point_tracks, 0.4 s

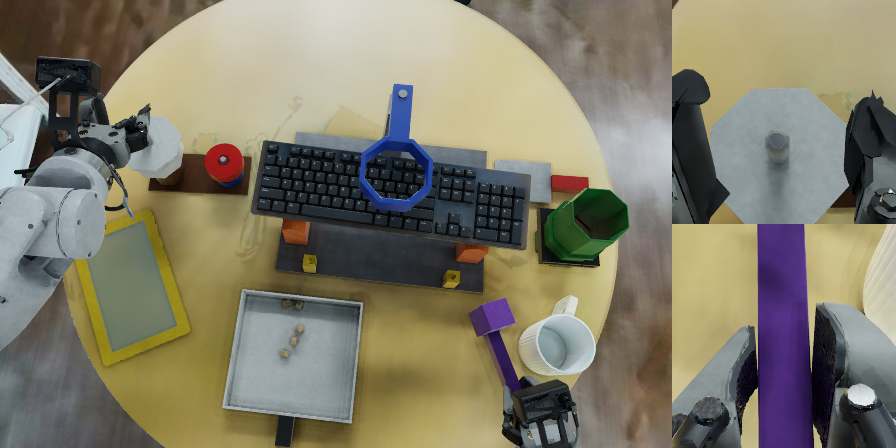R 273 250 821, -21 -57 79, 96 -25 8, 22. L -305 -161 776, 5 -65 76, 100 5 -1, 50. Camera 918, 0 -31 -95
0: (557.1, 459.8, 0.726)
1: (501.8, 391.5, 0.820)
2: (527.3, 383.9, 0.823)
10: (92.8, 159.3, 0.685)
11: (149.1, 113.8, 0.775)
12: (101.0, 111.4, 0.776)

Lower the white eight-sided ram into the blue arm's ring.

0: (557.1, 459.9, 0.726)
1: (508.5, 389.6, 0.821)
2: (520.8, 386.0, 0.822)
10: (87.1, 159.1, 0.687)
11: (143.4, 113.0, 0.777)
12: (95.1, 110.8, 0.778)
